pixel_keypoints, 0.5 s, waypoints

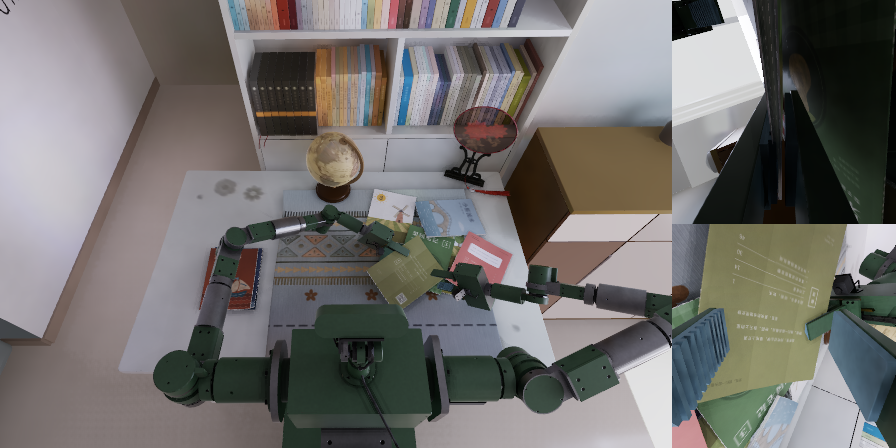R 320 172 1191, -71 -8 70, -46 -71 -53, 57. L 230 95 1288, 88 48 8, -21 22 95, 3. Camera 1191, -1 -56 -83

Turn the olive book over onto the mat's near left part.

R639594500606593498598572502 L519497435550523446551522454
